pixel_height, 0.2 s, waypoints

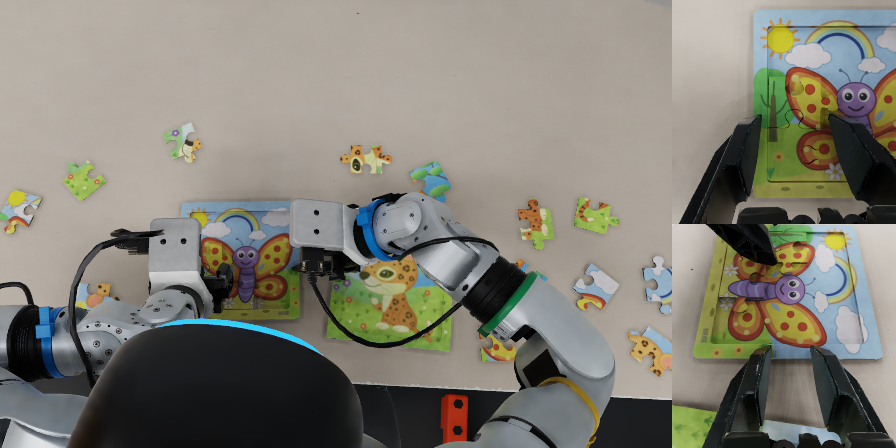R -43 656 178, -75 66 -1, -1 -1 100, 30. L -159 652 156, -2 83 56, 100 0 3, 50. Camera 672, 0 95 31, 100 0 0

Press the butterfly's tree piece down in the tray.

R303259007497501497501 L201271020500500500505
